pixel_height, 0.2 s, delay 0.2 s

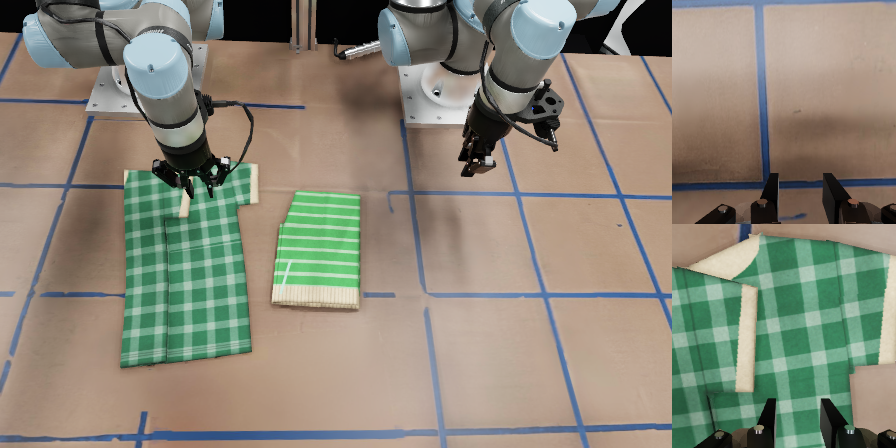R -209 729 483, 1 100 0, 99 -1 10, 32. L 293 659 519, 0 100 0, 0 0 -100, 32. Camera 810, 6 86 50, 100 -7 0

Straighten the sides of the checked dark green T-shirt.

R231203082500489500501 L466165151500500500499
